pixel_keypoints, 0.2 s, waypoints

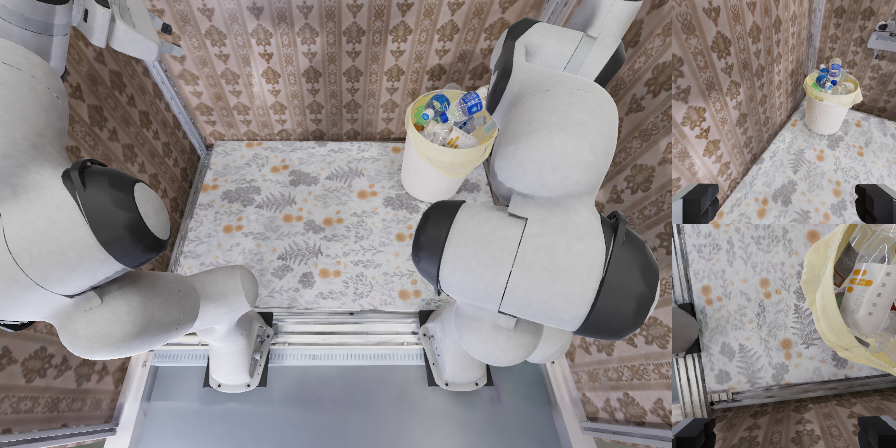R 444 -208 715, 3 52 85, 14 -85 51, 77. L -342 -383 633, 68 2 73, 47 76 -45, 77. Camera 952, -3 -49 -87

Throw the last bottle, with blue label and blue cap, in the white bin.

R717297502692389503683342505 L264177500341243498331207502
